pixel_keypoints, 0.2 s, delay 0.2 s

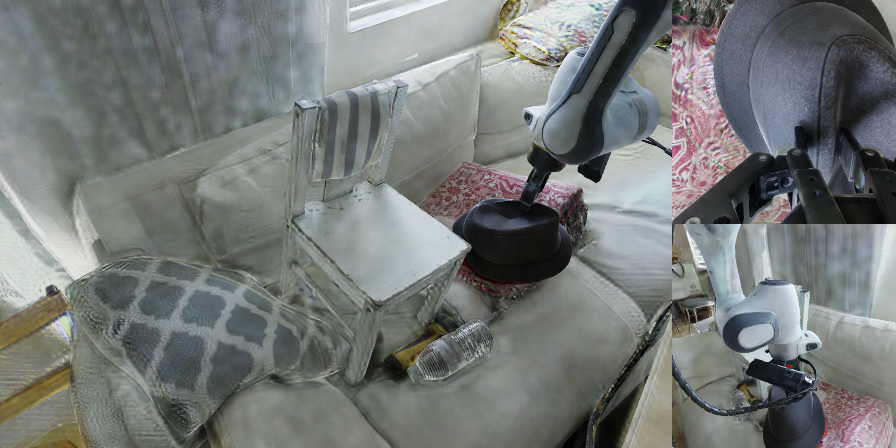R 430 -49 930, 2 68 73, -58 60 -55, 29. Camera 865, -5 -73 -68

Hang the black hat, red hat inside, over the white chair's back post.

R709404501695454506684480495
